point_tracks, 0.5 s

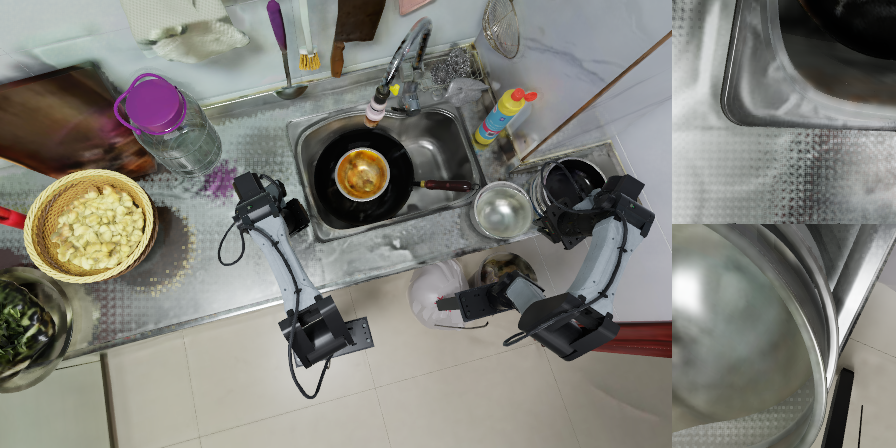R 497 1 951, -19 2 98, 54 84 8, 18. L -87 -4 953, 33 1 94, 80 -53 -27, 25. Camera 1085, 0 -23 -97
0: (580.0, 223.3, 0.834)
1: (536.6, 218.1, 0.950)
2: (544.2, 231.1, 0.953)
10: (277.0, 221.7, 0.839)
11: (307.5, 217.6, 0.947)
12: (293.1, 227.4, 0.959)

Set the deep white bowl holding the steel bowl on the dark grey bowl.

0: (581.8, 222.7, 0.826)
1: (538.3, 216.0, 0.943)
2: (545.9, 229.4, 0.946)
10: (269.0, 228.0, 0.810)
11: (302.3, 221.5, 0.916)
12: (287.0, 230.7, 0.930)
